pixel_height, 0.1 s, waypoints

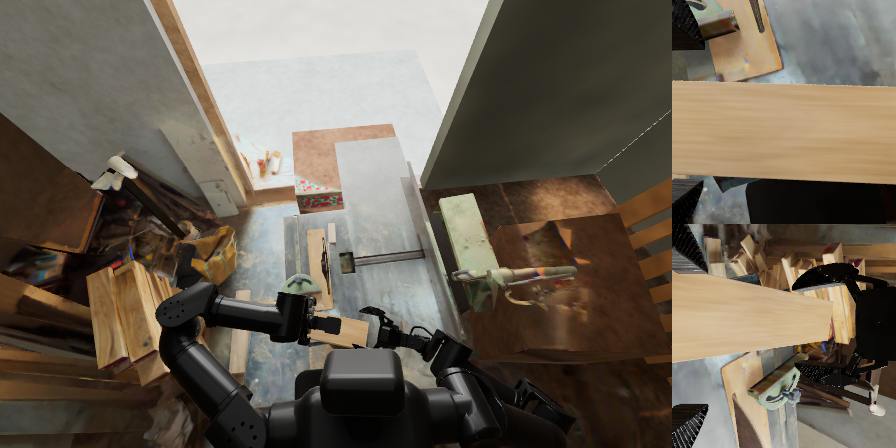R 57 1093 191, -81 51 30, 23 -19 95, 105. L -103 1111 217, 9 98 18, -16 19 -97, 105. Camera 1181, -1 87 49, 100 1 0

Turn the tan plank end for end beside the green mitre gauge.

R353328085500501501500 L309321067499500500500
